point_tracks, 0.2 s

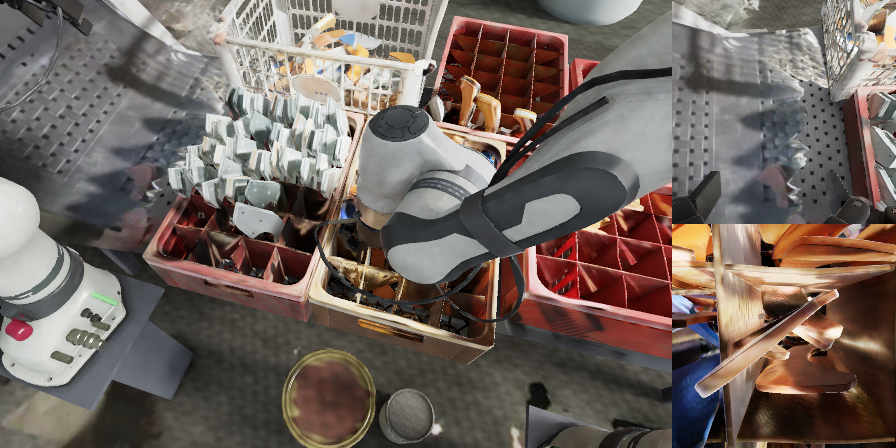R 74 69 729, 2 53 85, 96 24 -17, 50. L -444 -328 615, 12 12 99, 95 28 -14, 88. Camera 718, 0 -53 -85
0: (379.2, 226.8, 0.627)
1: (356.8, 254.6, 0.735)
2: (391.8, 263.8, 0.723)
10: (-8.4, -33.0, 0.497)
11: (94.3, 31.6, 0.608)
12: (39.0, 18.5, 0.623)

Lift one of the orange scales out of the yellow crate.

0: (376.3, 226.2, 0.626)
1: (353.1, 253.7, 0.733)
2: (388.2, 263.3, 0.722)
10: (-8.4, -33.0, 0.497)
11: (94.4, 31.7, 0.608)
12: (38.9, 18.5, 0.623)
